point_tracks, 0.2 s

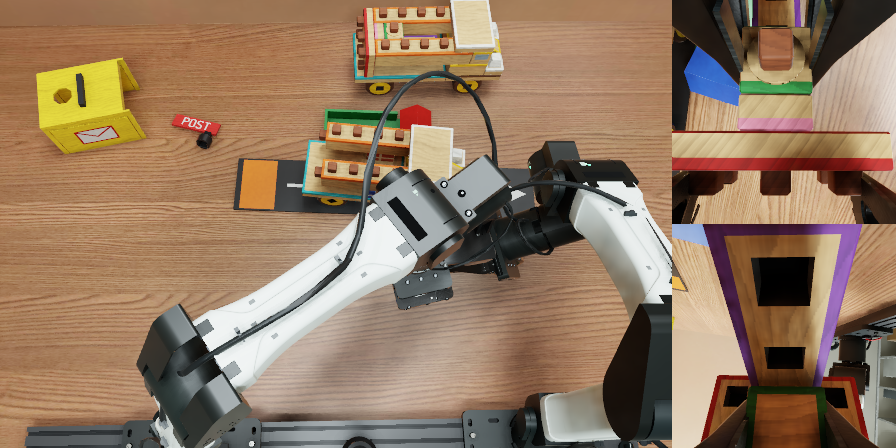R 148 48 784, -83 31 46, 23 95 -23, 31. L 99 50 743, 9 22 97, 23 94 -24, 77. Camera 908, 1 -34 -94
0: (528.0, 232.5, 0.728)
1: (437.8, 241.3, 0.790)
2: (447.7, 276.5, 0.778)
10: (415.7, 245.0, 0.626)
11: (420.7, 298.0, 0.731)
12: (401.7, 227.3, 0.754)

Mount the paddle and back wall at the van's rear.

0: (528.0, 232.5, 0.728)
1: (439.0, 245.7, 0.788)
2: (446.4, 272.0, 0.779)
10: (415.7, 244.8, 0.626)
11: (419.3, 292.9, 0.733)
12: (403.0, 232.1, 0.753)
